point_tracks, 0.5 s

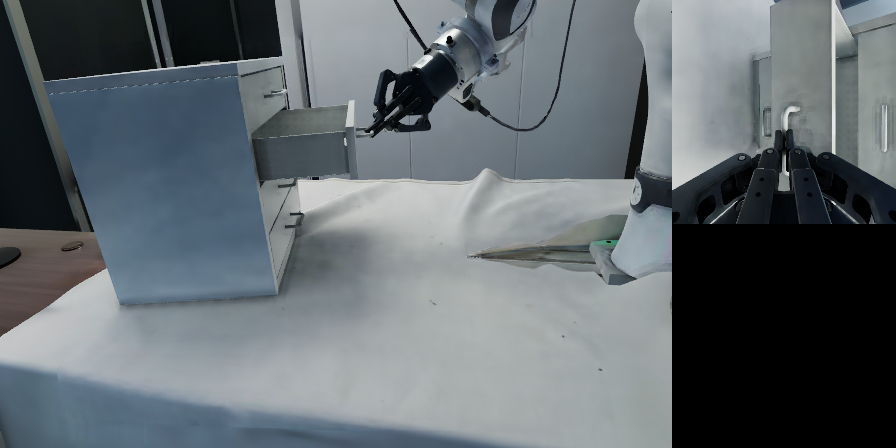R 65 -163 743, -75 67 -2, -64 -72 -26, 7. Camera 350, -9 -92 -38
0: (425.0, 84.1, 0.746)
1: (378.3, 135.9, 0.747)
2: (368.7, 123.7, 0.740)

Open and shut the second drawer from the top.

0: (400.5, 85.9, 0.749)
1: (353.2, 136.5, 0.749)
2: (345.7, 127.3, 0.744)
